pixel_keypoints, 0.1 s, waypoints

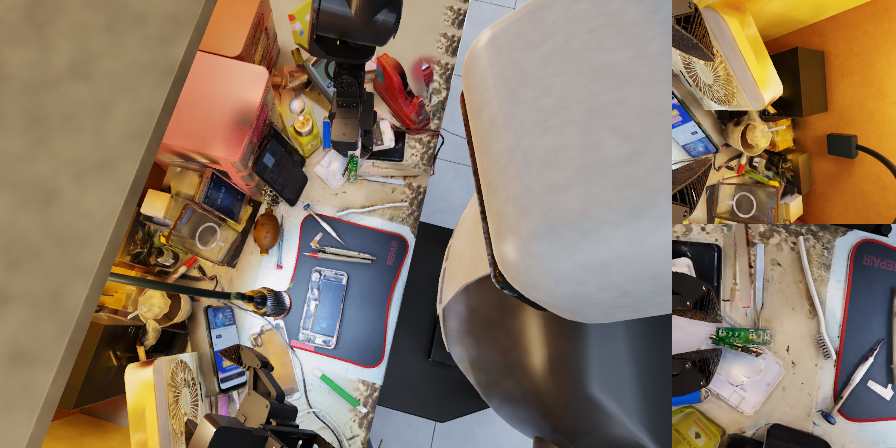R 40 -154 919, 6 45 89, -99 -7 10, 26. L -193 231 603, -73 -16 66, 40 -89 23, 92. Camera 884, 0 -24 -97

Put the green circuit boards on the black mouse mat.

R516341502526398502509397501
